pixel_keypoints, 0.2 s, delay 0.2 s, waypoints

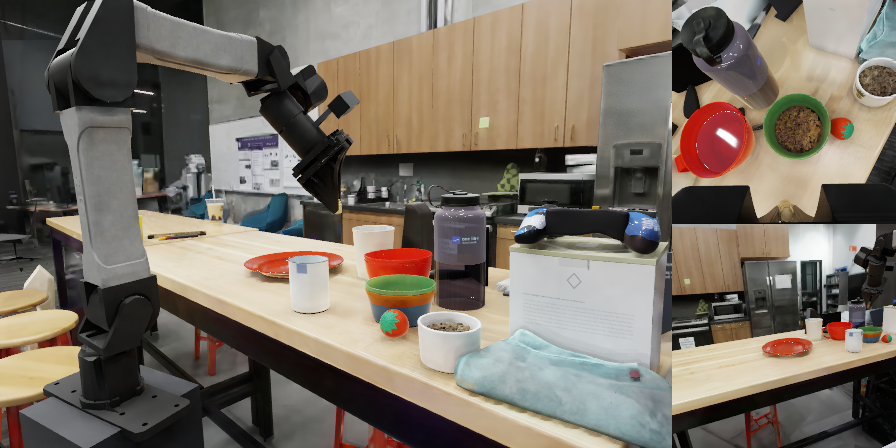R -6 -32 724, 67 73 12, -22 35 -91, 10. Camera 263, -3 -99 -13

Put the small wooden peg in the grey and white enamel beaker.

R431412520475488541475493554
